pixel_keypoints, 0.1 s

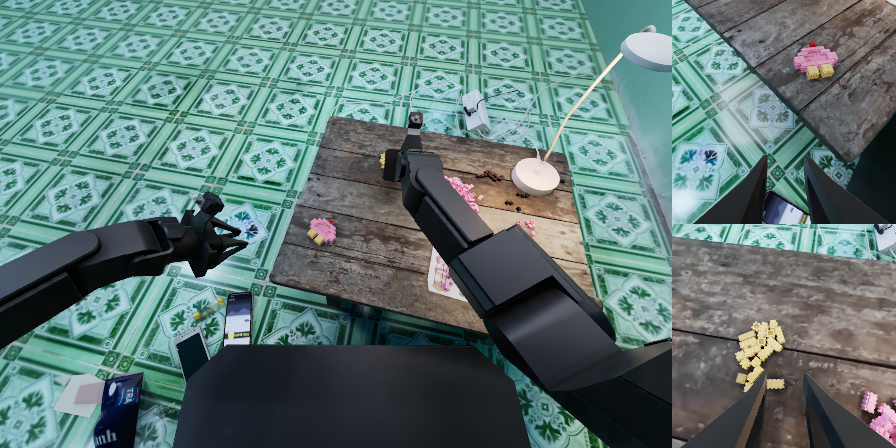R 153 -141 705, 1 -24 97, 100 7 1, 28. L -186 29 568, 62 -3 79, 57 71 -41, 28. Base. Camera 570, 0 -50 -87

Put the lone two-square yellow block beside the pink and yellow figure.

R573415499550409499573412499 L337531500410539498397507502 B500500500
